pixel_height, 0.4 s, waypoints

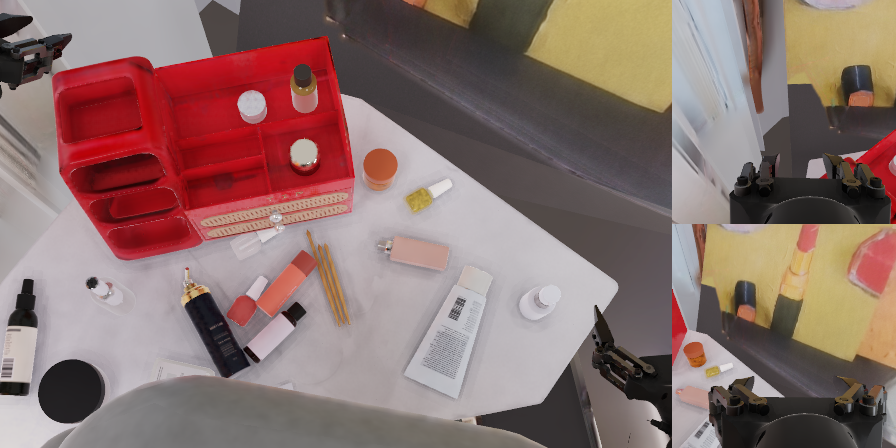R 333 867 139, -6 56 82, 100 -2 8, 89. L -317 774 428, 30 71 64, 91 0 -42, 51. Camera 1107, 0 97 26, 100 0 0

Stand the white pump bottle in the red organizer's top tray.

R618306191490452490500 L042029334500500500501
